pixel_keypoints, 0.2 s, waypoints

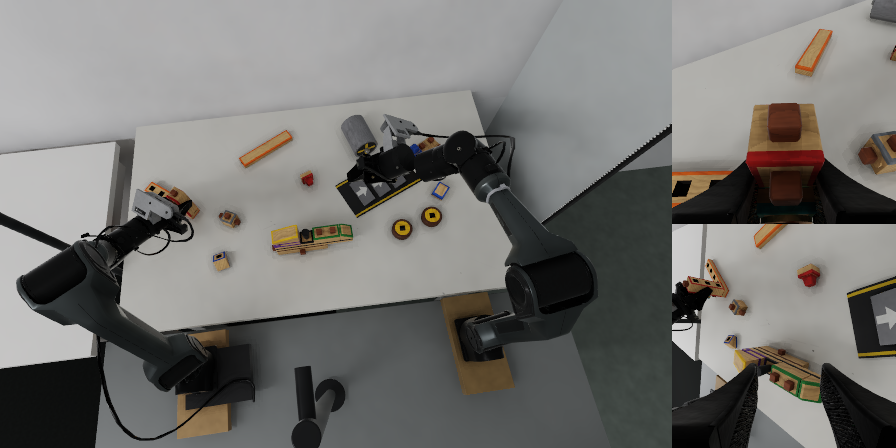R 54 -101 805, -66 22 72, 73 -1 68, 49. L -388 -53 935, 43 -52 74, 87 46 -19, 31. Camera 908, -2 -37 -93

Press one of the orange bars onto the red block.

R566395532516421546541422539 L308506500358477498336460502
